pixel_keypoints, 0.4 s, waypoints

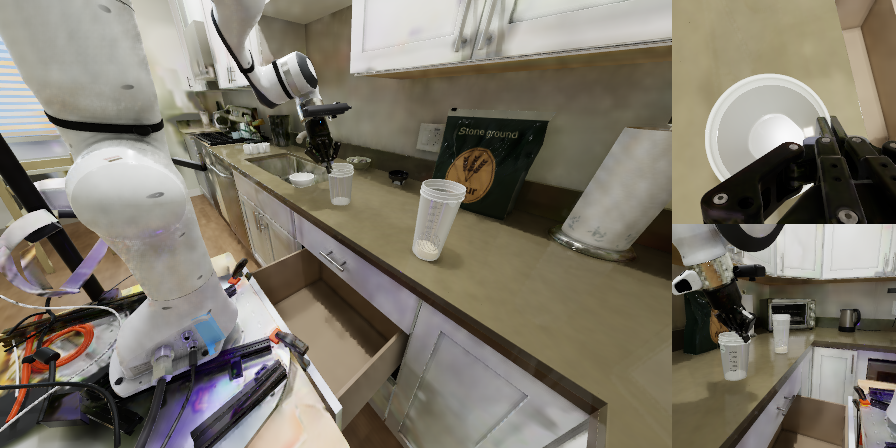R -21 -182 710, 30 95 8, -87 30 -40, 5. Camera 855, 0 -86 -51

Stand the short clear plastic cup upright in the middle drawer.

R482360483494412478490414483
